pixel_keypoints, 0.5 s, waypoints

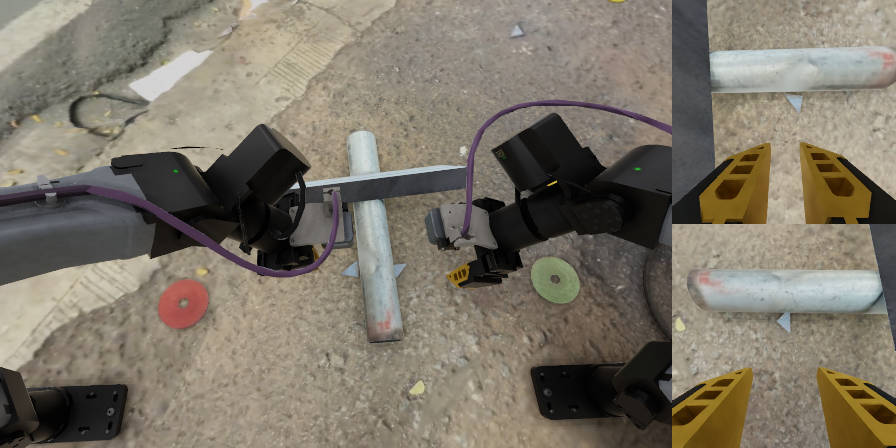R 171 44 500, -52 38 77, -9 -92 39, 59. L -34 37 501, 50 31 81, 7 92 -39, 24. Camera 547, 2 -39 -92

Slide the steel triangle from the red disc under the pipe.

R688498500619585498607505501 L449532580495578568494543564
